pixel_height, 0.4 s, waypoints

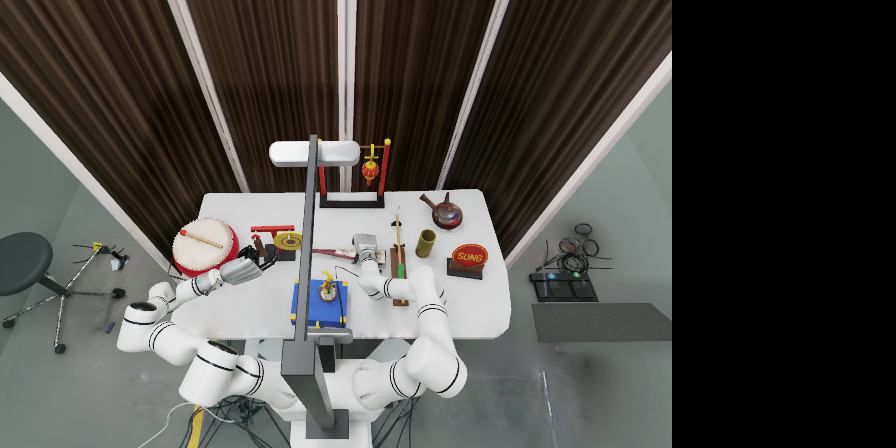R 44 1289 670, -51 86 4, 6 0 100, 76, tips -14 83 132, -25 145 148, -23 74 84, -38 78 71, -54 82 61. L -241 1003 539, 40 31 86, 89 -37 -28, 91, tips -3 76 137, 9 152 150, 15 79 82, 32 81 74, 49 84 68. Camera 1309, -2 85 53, 100 2 0

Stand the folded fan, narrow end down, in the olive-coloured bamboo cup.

R352255011499499500436t503509489i499480499 L262249306500500500504t500501499i500500500
